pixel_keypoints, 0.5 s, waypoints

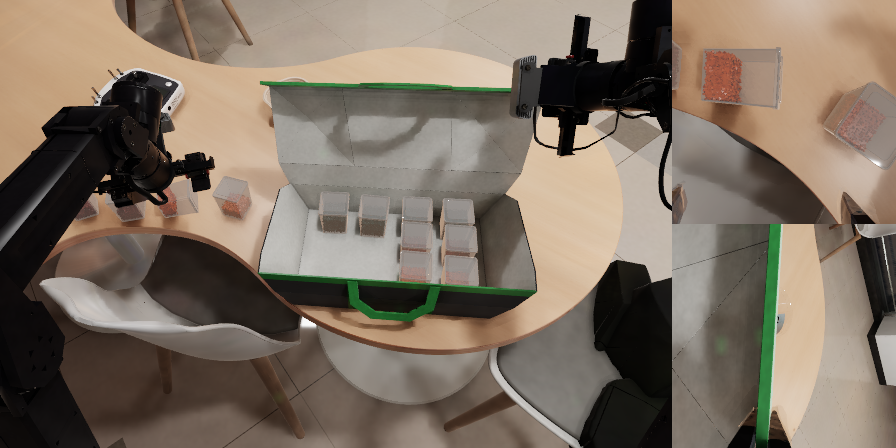R 279 -192 649, -41 -22 89, 3 -97 -23, 5. L -273 -55 751, -5 20 98, 97 -21 9, 75. Camera 704, -4 -57 -82

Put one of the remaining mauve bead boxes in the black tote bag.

R770295500691312499693290501 L228406546293435540235458534
